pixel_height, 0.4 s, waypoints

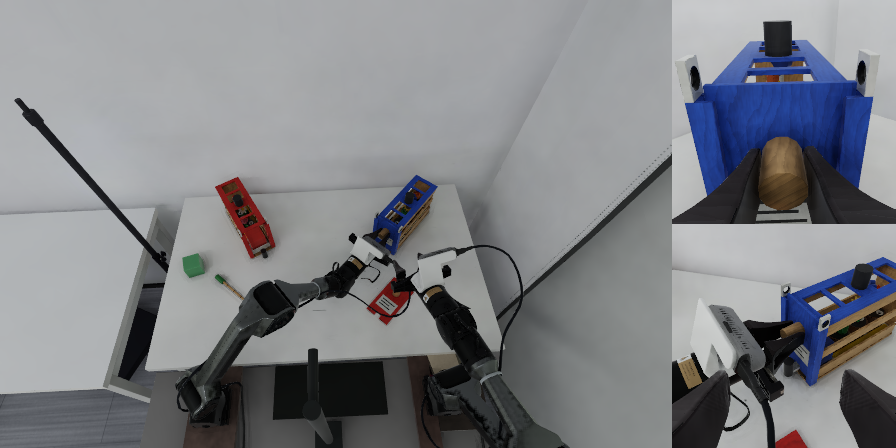R 166 798 420, -27 42 87, 96 0 30, 60. L 126 930 584, 64 5 77, 77 1 -64, 22. Camera 1032, -2 83 56, 100 2 0

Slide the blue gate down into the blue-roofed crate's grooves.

R408263234500500500499 L383236100498501501478
